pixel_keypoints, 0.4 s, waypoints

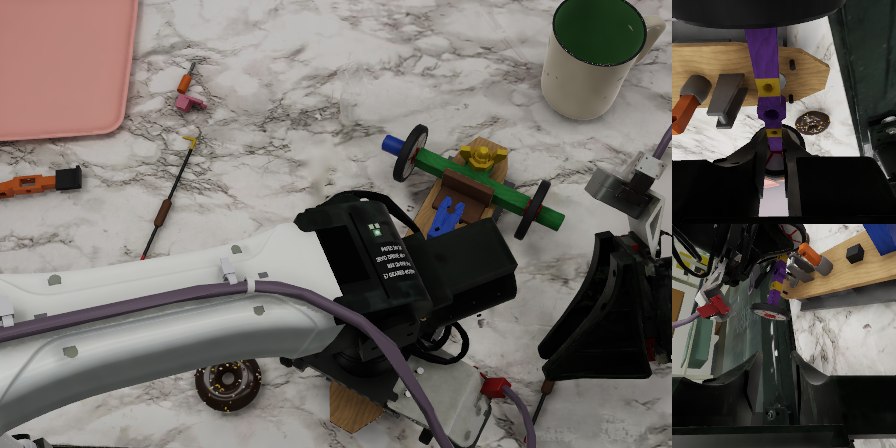R 190 110 576, -96 21 21, 15 -27 95, 32. L -2 117 614, 5 42 90, -49 80 -35, 14. Camera 697, -5 -41 -91

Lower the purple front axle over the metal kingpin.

R859652500723711496712667504 L490628517491703517501675510
